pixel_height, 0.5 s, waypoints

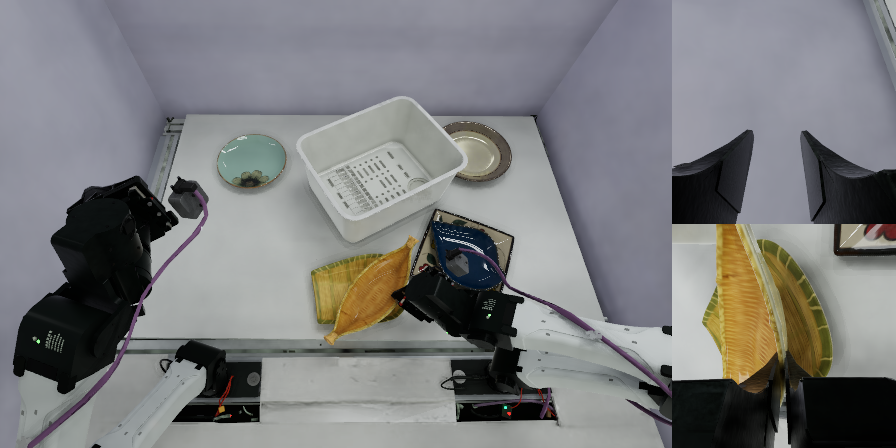R 140 782 278, -26 69 67, 74 59 -32, 2. L -343 465 308, -36 26 89, 26 95 -18, 42. Camera 863, 0 87 50, 100 0 0

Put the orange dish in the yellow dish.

R386293040510520509498 L104201398500500500501
